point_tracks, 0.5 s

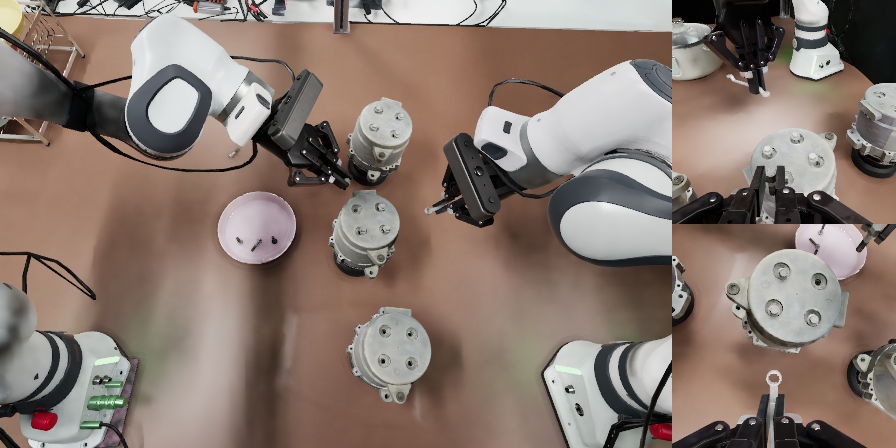R 193 -32 671, -38 32 87, -31 -93 20, 7. L 10 -79 649, 73 51 45, -37 85 -37, 13. Camera 838, 2 -37 -93
0: (492.3, 178.1, 0.567)
1: (445.6, 213.2, 0.669)
2: (439.9, 199.3, 0.674)
10: (287.5, 136.6, 0.596)
11: (338.4, 186.4, 0.643)
12: (345.3, 171.1, 0.656)

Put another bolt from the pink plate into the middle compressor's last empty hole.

0: (492.3, 178.1, 0.567)
1: (444.8, 211.4, 0.669)
2: (440.7, 201.2, 0.673)
10: (302.1, 154.9, 0.624)
11: (352.4, 200.2, 0.664)
12: (356.2, 191.6, 0.673)
